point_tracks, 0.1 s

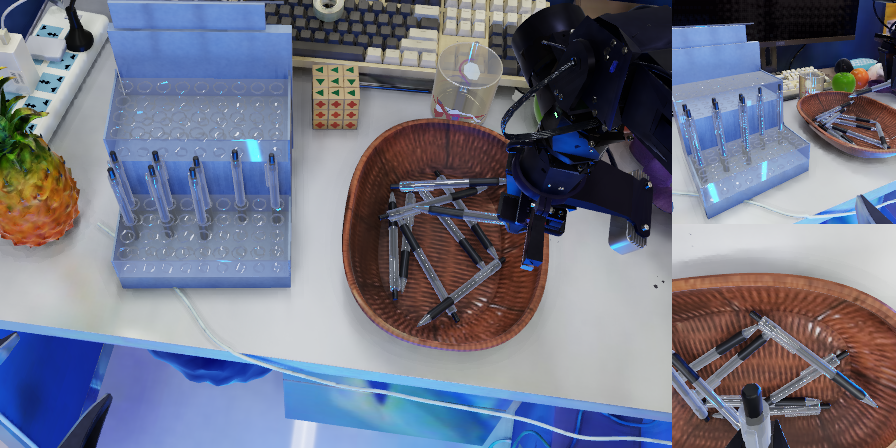R 174 -4 725, -10 45 89, -26 85 -46, 9. L -216 115 560, 52 -69 50, 85 46 -25, 88. Camera 724, 4 -55 -83
0: (558.8, 154.2, 0.619)
1: (515.8, 207.7, 0.732)
2: (511.5, 232.6, 0.718)
10: (-75.5, 517.5, 0.500)
11: (106.2, 413.4, 0.546)
12: (-1.4, 340.8, 0.573)

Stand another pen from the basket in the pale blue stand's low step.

0: (549.6, 160.3, 0.614)
1: (504.1, 208.6, 0.728)
2: (502.9, 227.0, 0.720)
10: (-75.6, 517.4, 0.499)
11: (106.2, 413.3, 0.546)
12: (-1.5, 340.7, 0.573)
